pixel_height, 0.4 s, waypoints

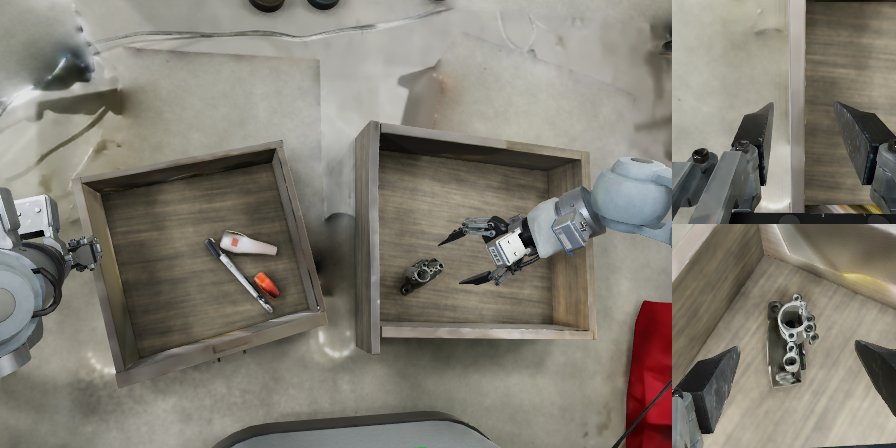R 376 742 24, -51 81 -29, -49 0 87, 76. L -219 695 38, -5 98 20, 97 0 26, 39. Camera 871, 21 97 12, 98 -21 0

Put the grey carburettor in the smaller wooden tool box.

R451264095500493499501 L079249176500500500499
